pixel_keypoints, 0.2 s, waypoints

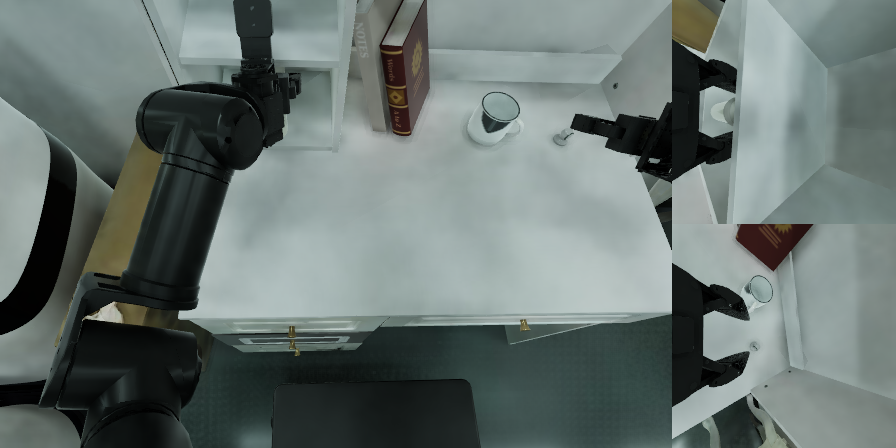R 487 -190 721, 8 -39 92, 99 17 -1, 61. L -124 -272 712, -9 -51 86, 100 -4 8, 60. Camera 719, 6 -40 -91

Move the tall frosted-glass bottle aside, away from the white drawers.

R797367500735345500780356500 L429302501463282504403284499
